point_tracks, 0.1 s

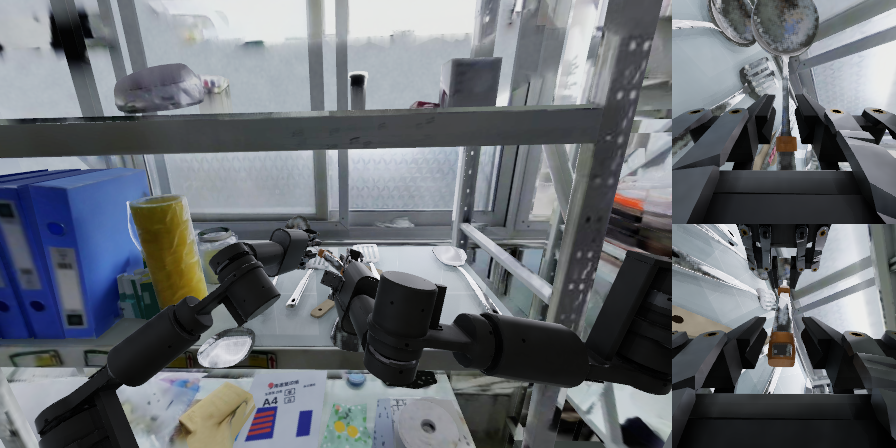R 12 100 647, -14 -14 98, 36 -93 -8, 37. L -59 63 759, 30 3 95, 37 -92 -8, 21. Base. Camera 403, -2 -95 -32
0: (351.7, 288.0, 0.530)
1: (336.7, 280.6, 0.650)
2: (346.0, 257.0, 0.645)
10: (293.2, 250.7, 0.644)
11: (316.2, 240.8, 0.757)
12: (310.4, 255.3, 0.761)
base: (0.000, 0.000, 0.000)

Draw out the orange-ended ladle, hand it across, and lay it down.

0: (352.5, 289.5, 0.517)
1: (336.5, 282.9, 0.637)
2: (347.3, 255.8, 0.631)
10: (293.2, 250.7, 0.644)
11: (314.7, 244.6, 0.758)
12: (311.9, 251.6, 0.760)
